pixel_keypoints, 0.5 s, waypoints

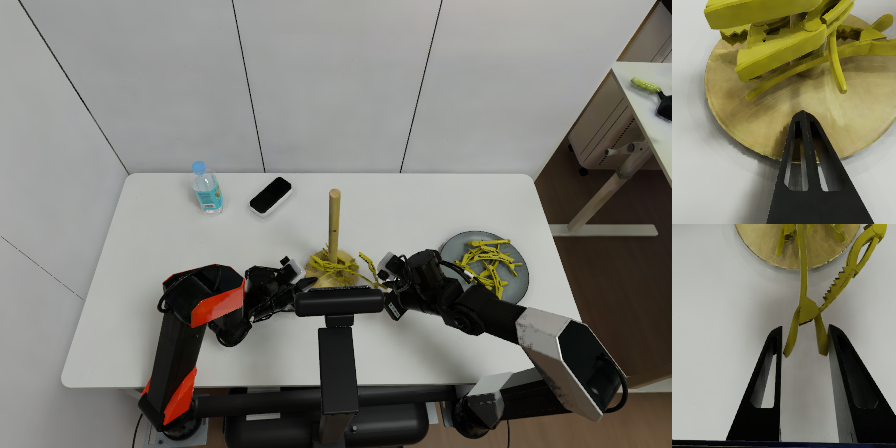R 107 149 916, -55 1 83, 63 -65 43, 23. L -57 142 1023, 74 -25 62, 58 70 -41, 0. Camera 953, 2 -54 -84

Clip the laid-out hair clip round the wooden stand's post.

R578592517536591516540581505 L436617509478598514473590514
